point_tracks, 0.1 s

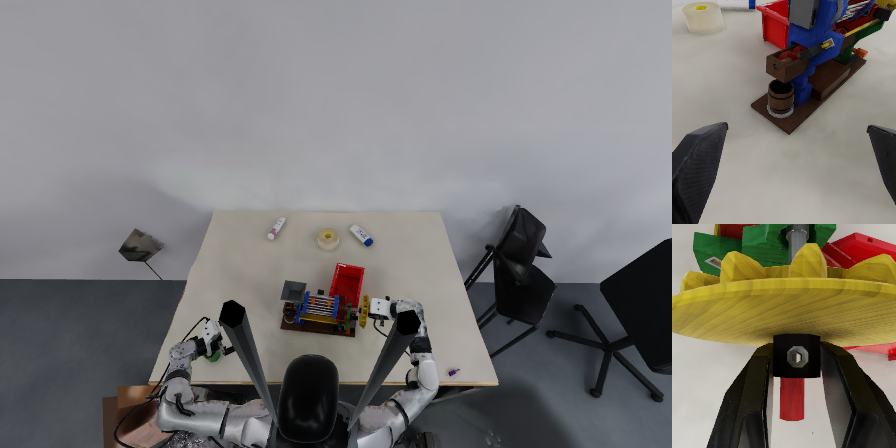R 116 308 957, -70 24 68, 11 -89 44, 22. L -310 342 883, 78 -19 59, 57 61 -55, 81. Camera 1061, 1 -65 -76
0: (398.3, 311.0, 0.876)
1: (368.8, 318.2, 0.948)
2: (369.5, 305.8, 0.967)
10: (200.1, 346.7, 0.811)
11: (246.2, 343.1, 0.855)
12: (234.5, 317.2, 0.910)

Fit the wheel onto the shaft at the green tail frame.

0: (395.0, 310.4, 0.876)
1: (365.9, 314.5, 0.952)
2: (366.2, 308.5, 0.961)
10: (200.2, 346.7, 0.811)
11: (246.3, 343.3, 0.855)
12: (234.5, 317.1, 0.911)
